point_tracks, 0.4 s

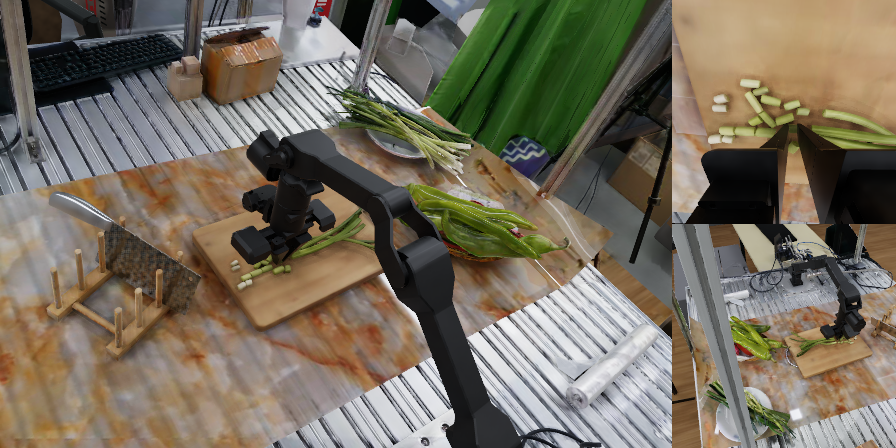R -101 61 1019, -22 70 68, 73 -34 59, 8. Camera 804, 23 -68 -69
0: (290.8, 209.7, 0.938)
1: (273.2, 260.9, 1.011)
2: (285.5, 255.1, 1.027)

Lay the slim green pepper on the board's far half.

0: (290.5, 209.7, 0.938)
1: (269.8, 262.5, 1.007)
2: (288.8, 253.6, 1.032)
